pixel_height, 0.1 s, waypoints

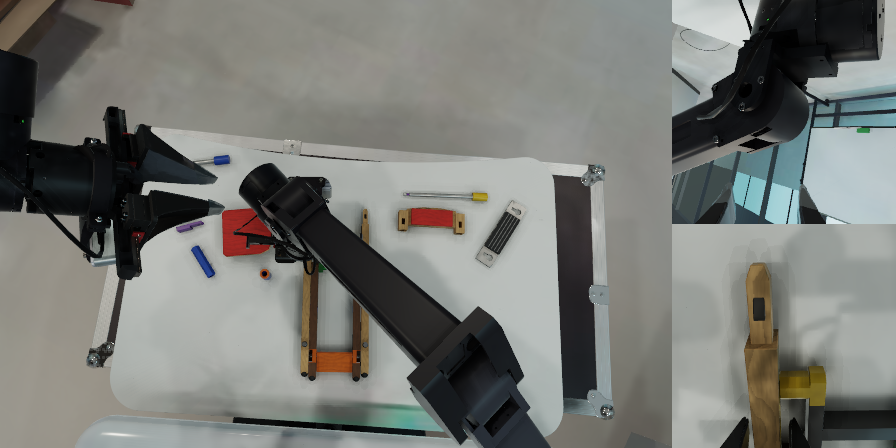R -45 737 121, 1 100 -1, 100 -1 -2, 19. L -126 420 125, 78 63 8, -28 22 94, 30. Camera 759, 0 98 22, 100 0 0

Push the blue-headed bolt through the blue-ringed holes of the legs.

R307249041501500501499 L212199318500500500501
